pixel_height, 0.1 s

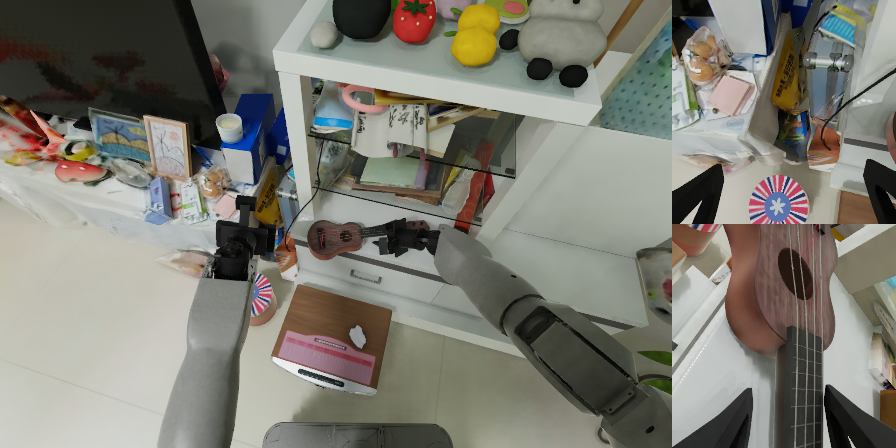R 123 876 512, -75 53 40, -11 -69 71, 45. L -215 714 440, -7 61 79, 99 15 -3, 89. Base. Camera 1290, 0 85 53, 100 0 0

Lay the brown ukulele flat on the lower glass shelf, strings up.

R372232414501500502455 L250227576 B500500500
